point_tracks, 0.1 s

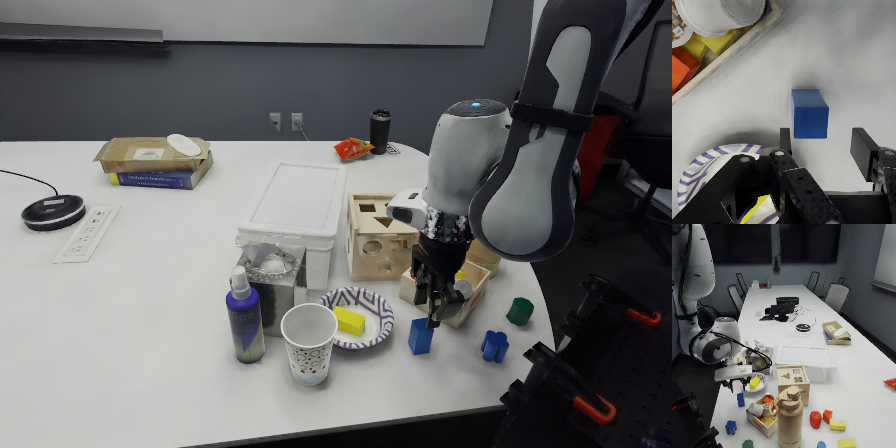R 152 145 673, -4 83 56, 21 55 -81, 49. Camera 592, 3 -83 -56
0: (440.4, 254.2, 0.606)
1: (419.4, 296.3, 0.701)
2: (435.4, 326.2, 0.646)

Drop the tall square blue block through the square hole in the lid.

0: (438.5, 255.6, 0.609)
1: (417.9, 297.2, 0.704)
2: (433.1, 326.9, 0.649)
